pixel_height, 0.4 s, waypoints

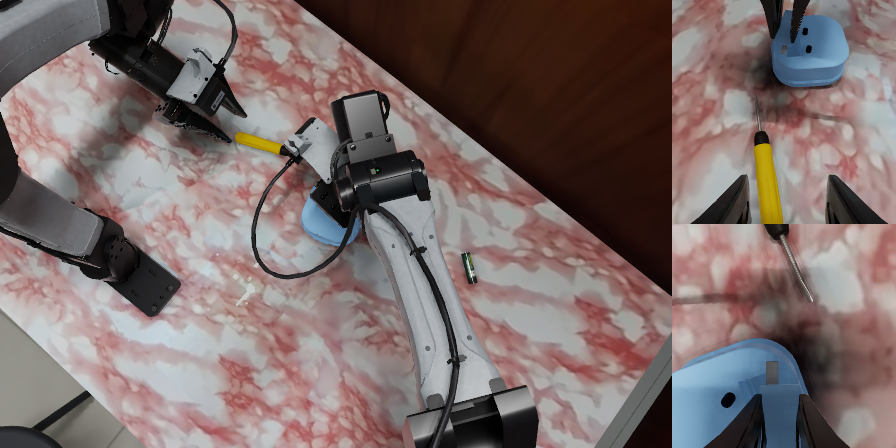R 1 693 178, -25 94 23, 66 0 75, 19. L -150 649 259, 69 62 -38, -46 -2 -89, 40. Camera 757, 0 99 17, 100 0 0

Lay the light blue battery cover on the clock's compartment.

R337190055499500499496 L230123108500499500501
